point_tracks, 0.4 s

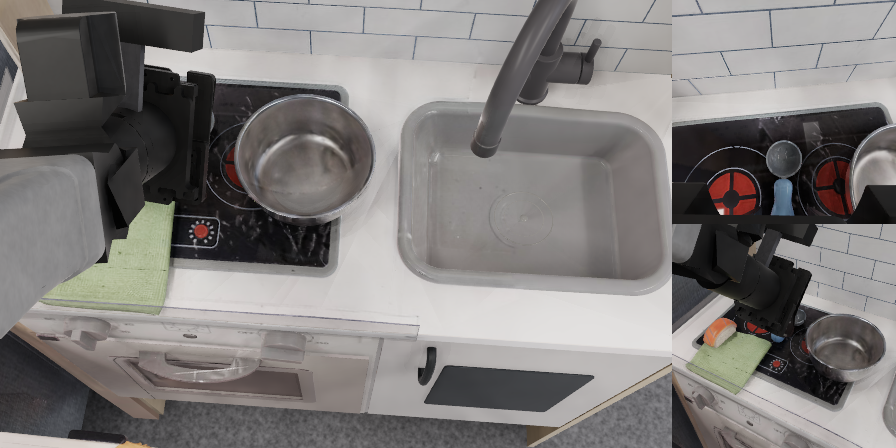R -139 -51 653, 14 -32 94, 98 17 -8, 40. Camera 675, 0 -40 -91
0: (120.7, 206.4, 0.541)
1: (143.4, 159.4, 0.655)
2: (209.9, 170.7, 0.650)

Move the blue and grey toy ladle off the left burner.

0: (131.1, 199.0, 0.556)
1: (149.4, 151.5, 0.670)
2: (215.0, 161.7, 0.665)
